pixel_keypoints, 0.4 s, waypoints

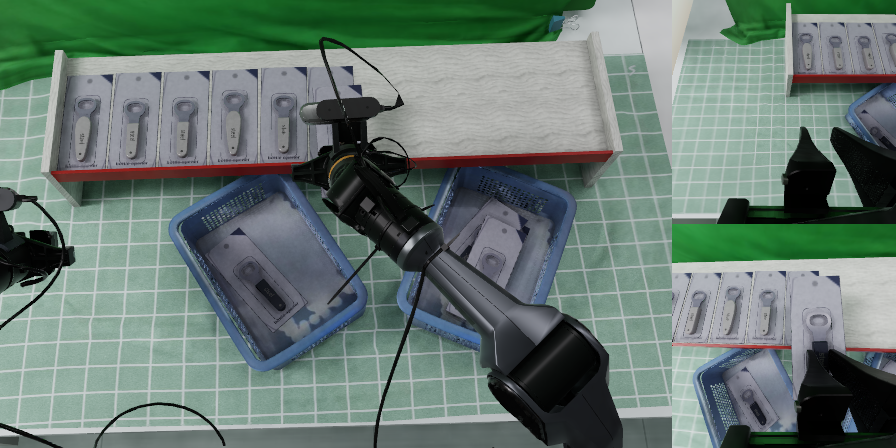R 12 -88 942, -7 -23 97, 100 -8 5, 20. L -381 21 875, 0 -23 97, 100 -2 0, 33. Camera 1024, 0 -35 -94

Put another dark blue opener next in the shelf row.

R534374529513364527537362526 L157566500225525500179526500
